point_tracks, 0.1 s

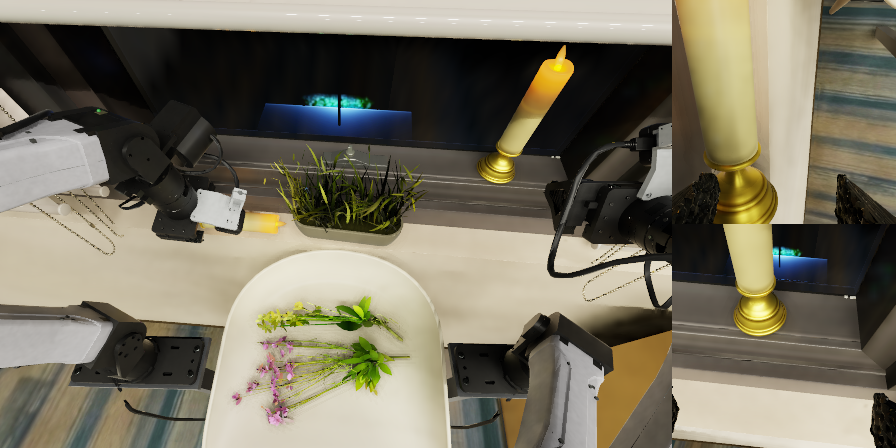R 336 -44 418, 1 -42 91, 100 1 -1, 94. L -248 -1 573, -5 35 93, -10 93 -36, 58. Camera 573, -1 -54 -84
0: (674.9, 231.3, 0.309)
1: (544.8, 191.2, 0.418)
2: (630.9, 191.6, 0.417)
10: (172.0, 194.6, 0.460)
11: (195.1, 243.8, 0.559)
12: (205.8, 204.1, 0.587)

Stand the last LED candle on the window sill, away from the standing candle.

0: (674.9, 231.3, 0.309)
1: (544.8, 191.1, 0.418)
2: (630.9, 191.5, 0.417)
10: (181.1, 179.7, 0.475)
11: (203.6, 227.7, 0.576)
12: (212.8, 189.1, 0.601)
